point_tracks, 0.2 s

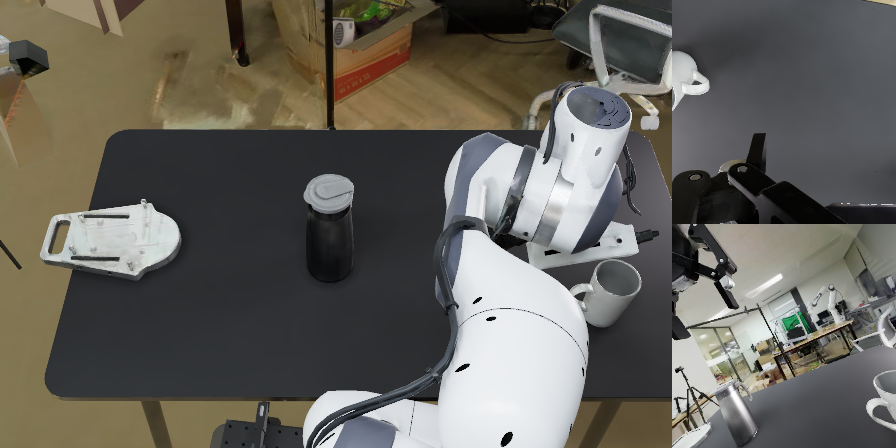R 285 41 1079, 1 49 87, -99 14 -6, 88. Camera 1251, 0 -61 -79
0: (548.3, 210.7, 0.974)
1: (564.2, 246.5, 1.082)
2: (493.3, 256.6, 1.076)

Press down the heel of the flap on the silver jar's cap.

0: (541.5, 207.1, 0.978)
1: (544.8, 245.3, 1.085)
2: (500.4, 251.8, 1.080)
